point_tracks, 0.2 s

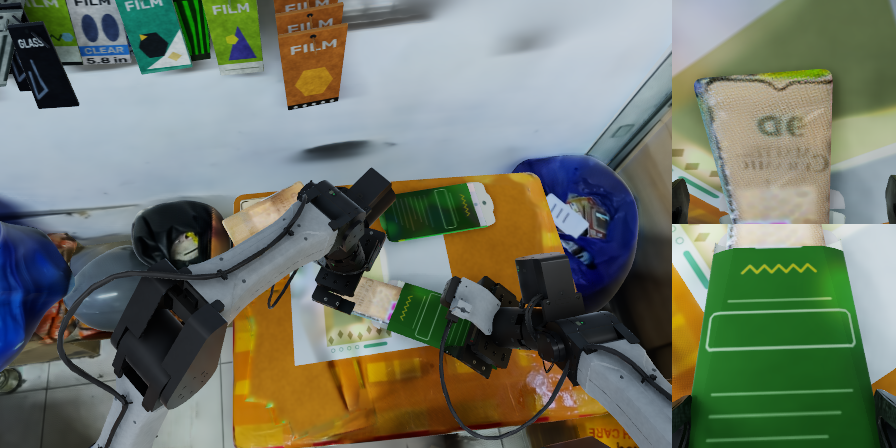R 194 160 778, -52 13 85, 41 -83 38, 89. L 36 98 825, 22 50 84, 43 -82 38, 97. Camera 843, 0 -41 -91
0: (521.0, 328.5, 0.677)
1: (447.0, 356.6, 0.758)
2: (468.4, 294.5, 0.799)
10: (342.2, 249.7, 0.725)
11: (370.9, 252.9, 0.848)
12: (342.4, 313.2, 0.803)

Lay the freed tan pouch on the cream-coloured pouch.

0: (521.0, 328.4, 0.677)
1: (447.3, 355.5, 0.758)
2: (468.0, 295.3, 0.798)
10: (340.7, 255.9, 0.730)
11: (368.1, 257.3, 0.854)
12: (342.5, 318.9, 0.807)
